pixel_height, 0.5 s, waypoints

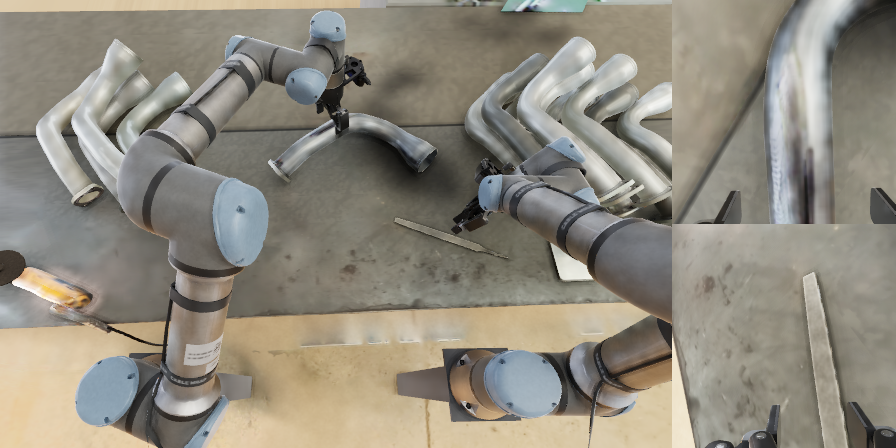R 341 900 398, -58 78 -23, 37 50 78, 49. L -6 843 691, 1 100 1, 58 0 -81, 87. Camera 970, 1 91 40, 100 -2 0

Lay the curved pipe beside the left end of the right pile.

R423174147484566477538 L287122230522513456501
